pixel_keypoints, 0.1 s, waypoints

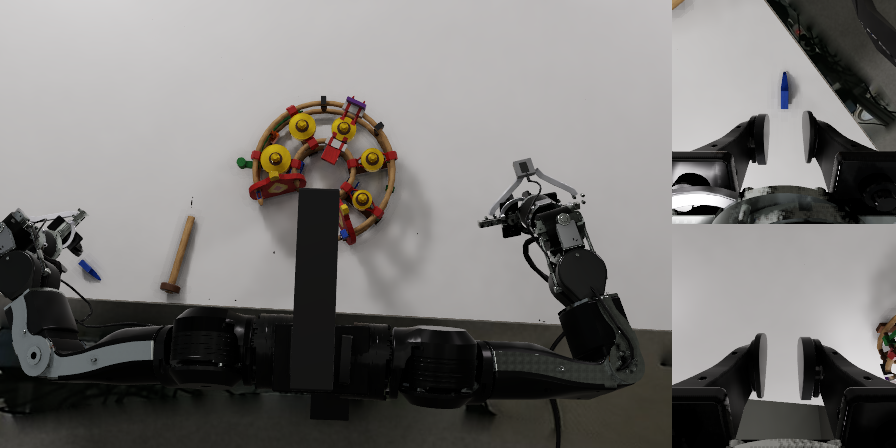R 308 -40 1434, -8 -32 94, -98 19 -2, 25. L -473 60 1484, 11 24 96, -68 72 -11, 31. Camera 1560, 0 -15 -99

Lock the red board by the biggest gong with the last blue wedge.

R700498500693460500665469500 L205529500224568500247534501
